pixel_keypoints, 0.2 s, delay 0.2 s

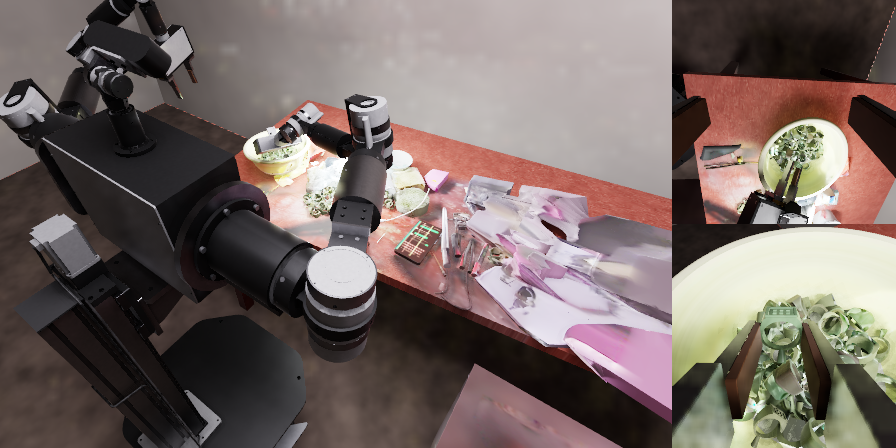R -229 -273 1367, -32 -6 95, 91 -29 29, 21. L -480 -440 1242, 9 56 82, 39 -78 49, 74. Camera 872, 0 -71 -70

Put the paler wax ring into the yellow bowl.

R442380507433388508438386504 L335244500359284498344308502
